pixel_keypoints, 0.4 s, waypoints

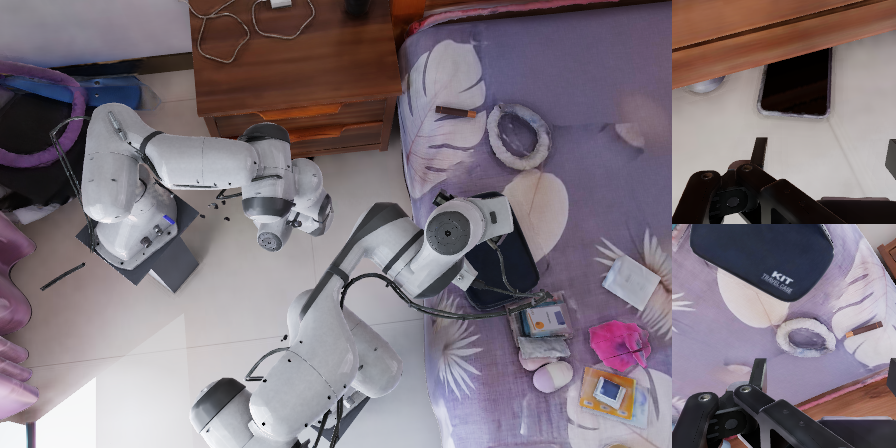R 271 -20 1543, 28 -10 95, -80 -57 17, 89. L -123 -111 2382, 16 -46 87, 97 22 -6, 89. Camera 2303, 0 -29 -96

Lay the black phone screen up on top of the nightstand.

L449436520475428521443412522
